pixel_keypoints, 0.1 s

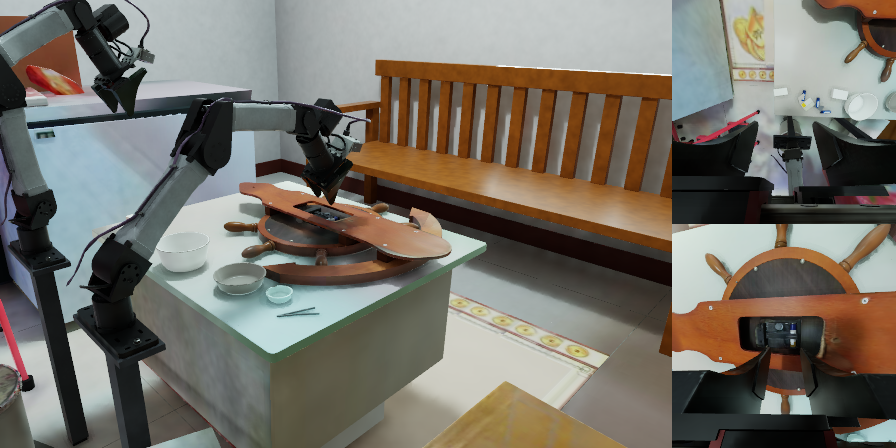R -26 -74 1332, 33 55 77, 67 44 -59, 46. L -551 -300 1349, 34 69 64, 72 25 -65, 87. Camera 513, 0 -94 -35

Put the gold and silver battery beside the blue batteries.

R473412501482448499498462503
